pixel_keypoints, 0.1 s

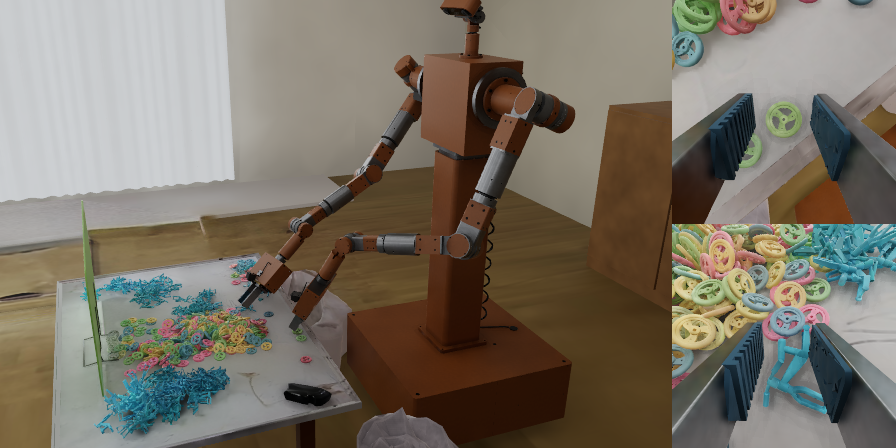R -279 237 1963, -64 75 -16, -43 -18 89, 28. L -111 280 1840, -46 77 44, 30 -34 89, 37. Camera 930, 0 -94 -34

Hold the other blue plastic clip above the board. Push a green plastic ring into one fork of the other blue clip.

R435570500412617502407613498 L479599500464638498458650502
